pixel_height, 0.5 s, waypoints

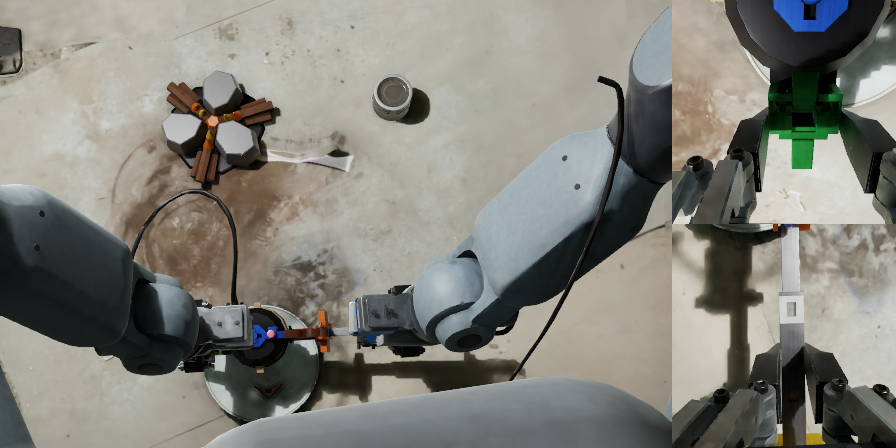R 71 1108 80, -19 98 -2, -6 1 100, 15. L -178 1111 64, 5 100 0, 7 0 -100, 42. Camera 1204, 0 98 20, 100 0 0

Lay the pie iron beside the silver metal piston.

R374189114500494503485 L201208122500494503458
